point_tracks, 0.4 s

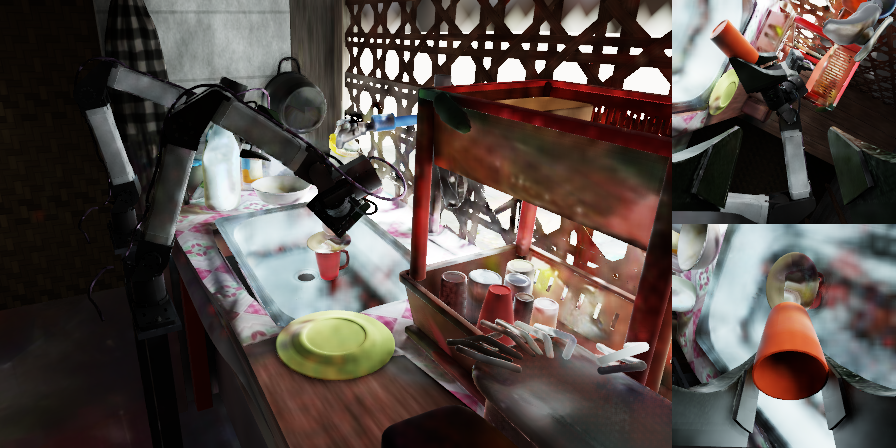R -12 -6 1216, 11 12 99, 71 69 -17, 54. L -153 -202 1299, 86 44 -24, 42 -89 -16, 86. Camera 550, 0 -93 -37
0: (324.0, 213.9, 1.098)
1: (319.9, 210.3, 1.223)
2: (342.3, 232.3, 1.210)
10: (234.7, 123.1, 1.327)
11: (282.9, 122.6, 1.290)
12: (265.8, 162.1, 1.307)

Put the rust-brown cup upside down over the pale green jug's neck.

0: (311.2, 196.6, 1.108)
1: (315.2, 186.5, 1.225)
2: (324.8, 197.3, 1.226)
10: (237.8, 121.6, 1.328)
11: (286.3, 120.6, 1.293)
12: (269.7, 160.3, 1.310)
